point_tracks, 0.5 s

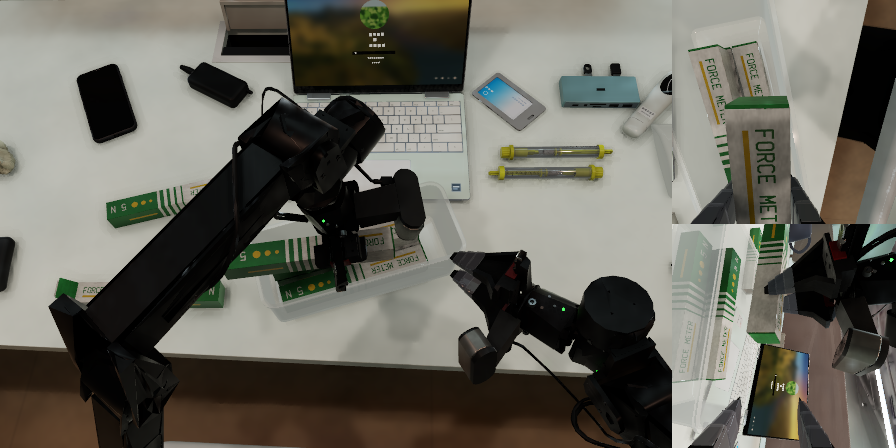R 149 52 712, -76 -44 48, -16 -59 -79, 37. L 15 27 759, 25 44 86, 9 88 -47, 32. Camera 850, -7 -45 -89
0: (555.7, 319.7, 0.655)
1: (461.1, 280.2, 0.735)
2: (461.5, 254.7, 0.689)
10: (322.7, 200.3, 0.655)
11: (350.0, 263.5, 0.747)
12: (345.8, 227.0, 0.771)

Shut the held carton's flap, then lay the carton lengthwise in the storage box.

0: (607.2, 323.1, 0.632)
1: (510.9, 289.0, 0.727)
2: (509.6, 256.7, 0.689)
10: (357.2, 185.6, 0.678)
11: (380.4, 244.1, 0.773)
12: (371.1, 213.3, 0.794)
